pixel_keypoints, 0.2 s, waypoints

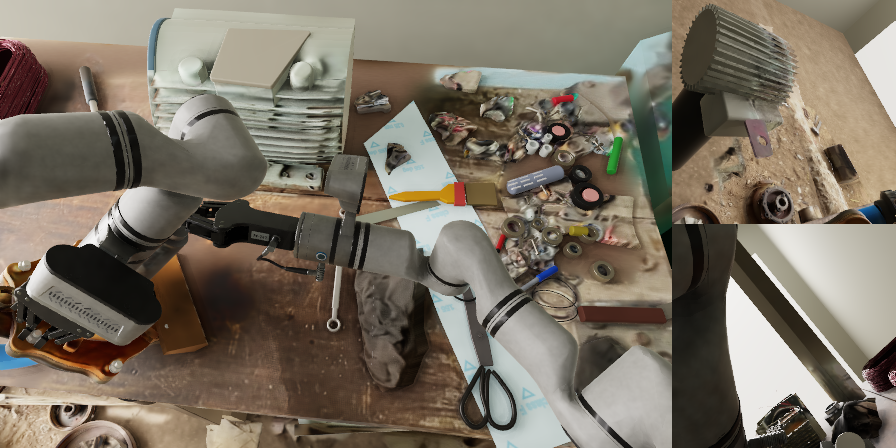R -181 -13 497, -98 -18 2, 9 -41 91, 18. L -340 125 469, -72 61 34, -69 -63 -35, 12. Camera 648, 0 -50 -87

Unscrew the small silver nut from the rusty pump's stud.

R448512500348489517355480484 L258573499184651486224673512
